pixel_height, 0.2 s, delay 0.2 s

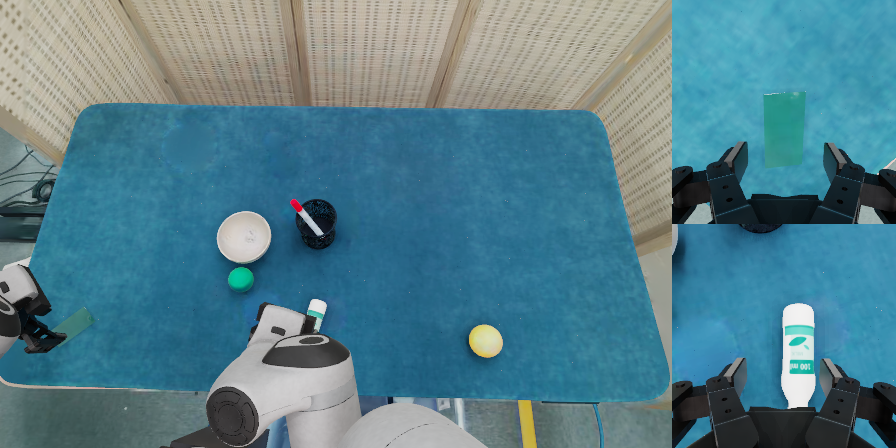R -82 793 78, 12 92 38, 96 -1 -28, 60. L -583 807 92, 0 100 0, 65 0 -76, 62. Camera 876, -1 93 36, 100 1 0

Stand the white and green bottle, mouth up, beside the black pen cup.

R305336088503500500501 L051324069500500500501
